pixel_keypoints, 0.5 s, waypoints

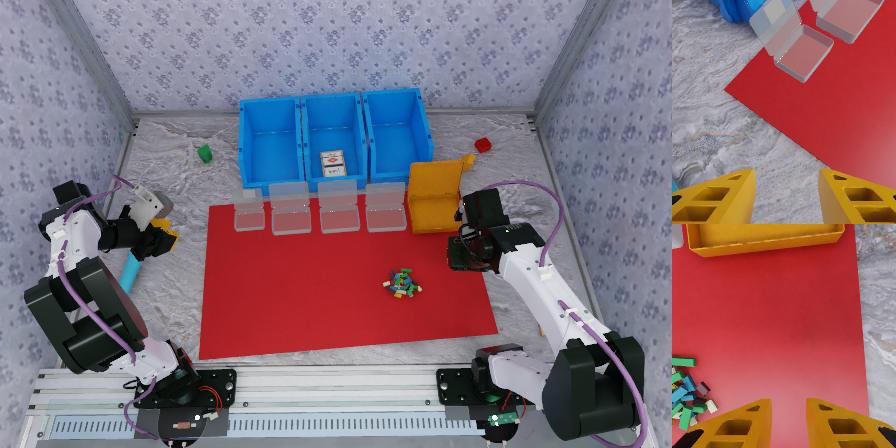R 267 70 942, -2 16 99, 100 2 2, 17. L -354 14 944, 53 -5 85, 67 64 -39, 33. Camera 950, -1 -50 -86

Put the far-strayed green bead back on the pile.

R680524503638524497650517504 L281515500340521501329499499
